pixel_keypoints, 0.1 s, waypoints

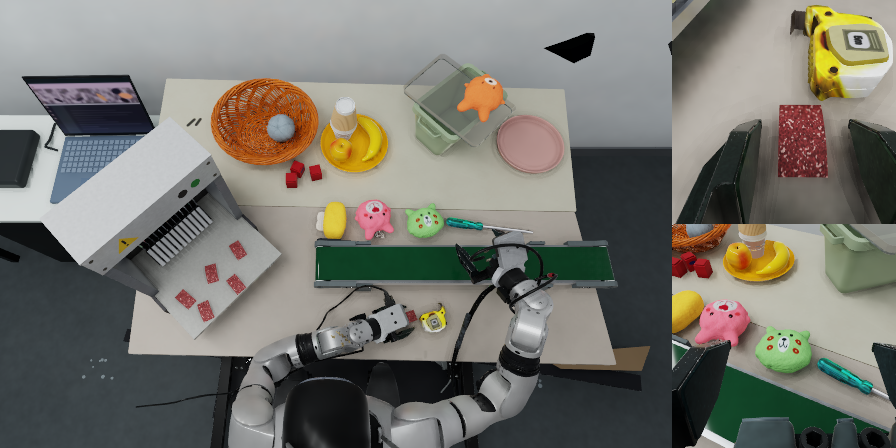R 289 34 852, -34 -63 70, 93 -35 14, 82. L 170 226 1004, 81 -9 58, 34 88 -34, 48. Camera 1034, 0 -36 -93

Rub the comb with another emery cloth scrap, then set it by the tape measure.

R678589500619538500662512500 L529658467575663467563618471
